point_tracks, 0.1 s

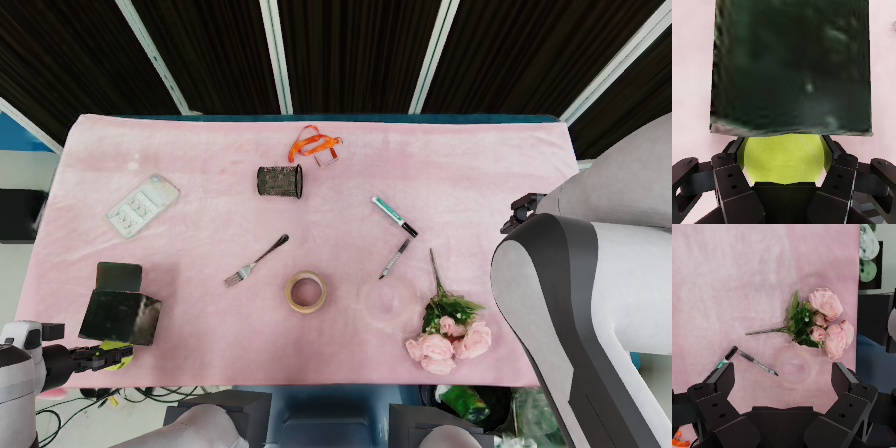R 264 54 549, -1 34 94, -9 94 -33, 85. L -461 263 754, 35 9 93, 94 -7 -34, 62. Camera 849, 0 -36 -93
0: (555.8, 235.6, 0.436)
1: (507.6, 227.2, 0.566)
2: (512.6, 294.5, 0.531)
10: (52.0, 366.7, 0.642)
11: (128.9, 351.5, 0.740)
12: (100.2, 349.6, 0.768)

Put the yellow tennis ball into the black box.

10: (54.2, 365.9, 0.650)
11: (123.6, 351.6, 0.754)
12: (107.1, 350.5, 0.770)
